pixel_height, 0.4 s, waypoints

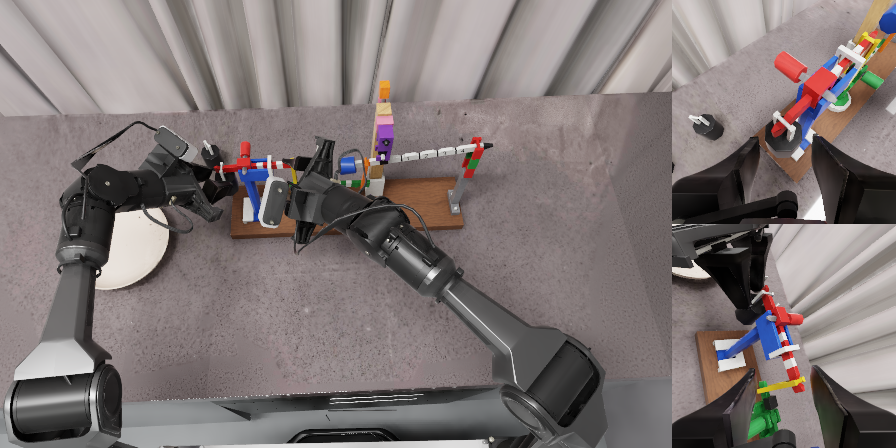R -78 635 402, -58 49 65, 25 -65 72, 45. L -209 691 426, 48 71 52, 74 0 -67, 45. Camera 852, 0 89 45, 100 0 0

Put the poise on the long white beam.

R366199227466545526499 L206184177501500500501
